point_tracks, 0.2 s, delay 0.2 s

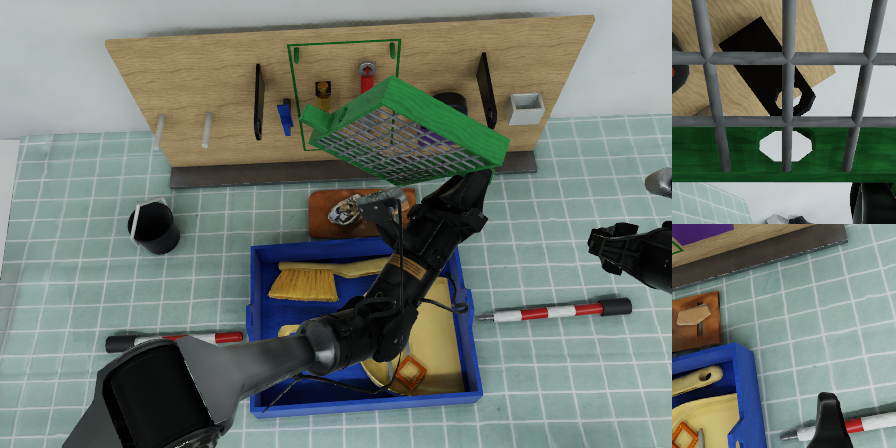R 323 22 660, -13 -18 98, 97 20 16, 43. L 165 -58 693, 56 -79 23, 34 -3 -94, 18. Camera 858, -4 -45 -89
0: (695.3, 269.9, 0.543)
1: (593.7, 237.7, 0.655)
2: (642.2, 248.6, 0.665)
10: (420.7, 255.9, 0.666)
11: (482.9, 173.5, 0.675)
12: (465.2, 177.0, 0.711)

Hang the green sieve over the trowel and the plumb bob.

0: (695.7, 272.6, 0.545)
1: (594.5, 239.8, 0.657)
2: (643.8, 251.0, 0.667)
10: (403.5, 224.7, 0.706)
11: (427.8, 140.5, 0.744)
12: (425.6, 148.8, 0.762)
